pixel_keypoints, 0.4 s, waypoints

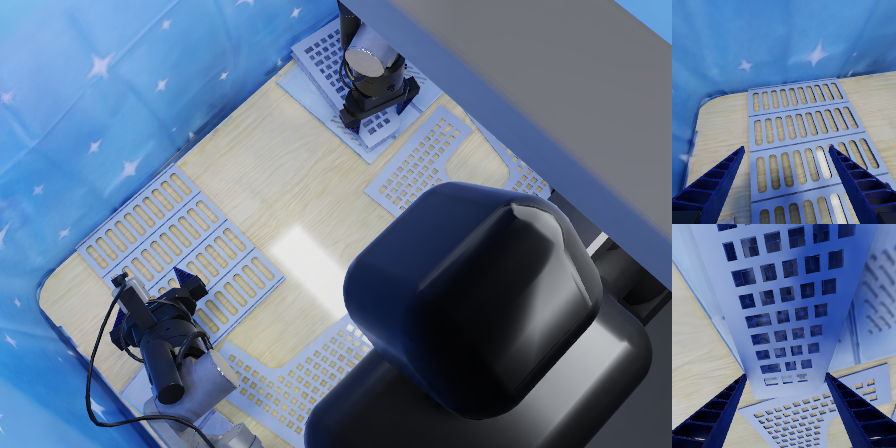R 83 -206 1210, 0 27 96, 89 -44 12, 92. L -322 110 1055, -45 -49 75, 82 -55 13, 102. Camera 1156, 0 -27 -96

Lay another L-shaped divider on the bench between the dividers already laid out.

R576400466554461467584409472 L332658500347564500284625500
